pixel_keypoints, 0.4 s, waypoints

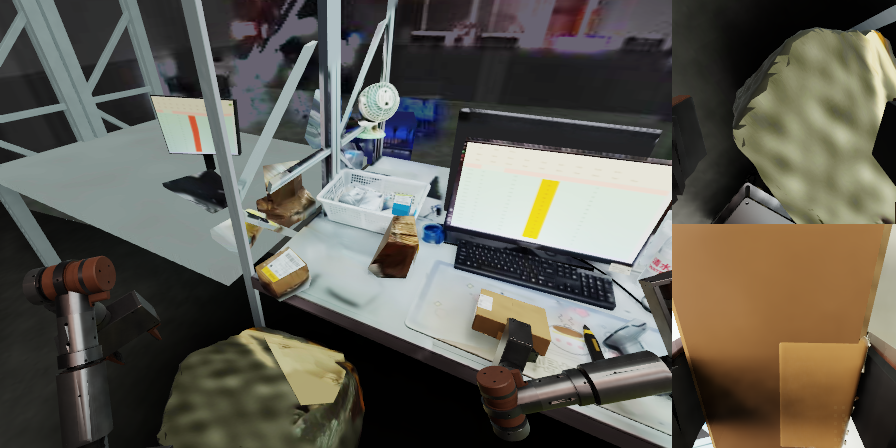R 419 264 772, 46 -24 85, -13 94 33, 49. L -438 269 708, 2 62 78, 76 -52 39, 72. Base. Camera 721, -1 -83 -55

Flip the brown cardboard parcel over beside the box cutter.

R671710504676644505665692508 L272651500 B500500500
